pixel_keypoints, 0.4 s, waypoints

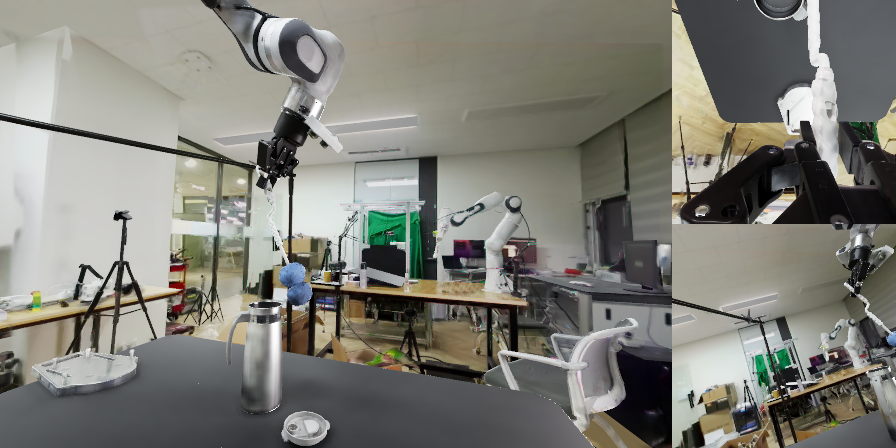R -165 -95 631, -46 88 13, -37 -6 -93, 21. Camera 383, 2 -100 7

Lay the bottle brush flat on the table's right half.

R435415360439504327433504350
